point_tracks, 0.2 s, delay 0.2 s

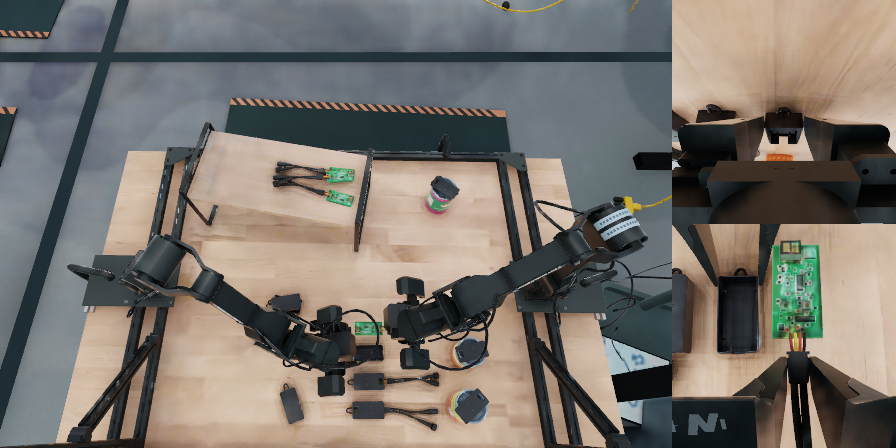R 125 228 950, -50 35 79, 1 -91 40, 12. L 35 294 981, 69 29 66, -3 -90 43, 35. Camera 1027, 1 -42 -91
0: (429.4, 318.5, 0.855)
1: (393.1, 335.4, 0.943)
2: (392.4, 320.6, 0.956)
10: (313.0, 347.9, 0.902)
11: (351.0, 341.1, 0.993)
12: (352.1, 366.0, 0.969)

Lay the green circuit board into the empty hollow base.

0: (429.0, 323.5, 0.856)
1: (392.7, 337.1, 0.947)
2: (392.3, 327.8, 0.955)
10: (313.1, 347.8, 0.902)
11: (351.6, 349.2, 0.985)
12: (351.9, 358.3, 0.976)
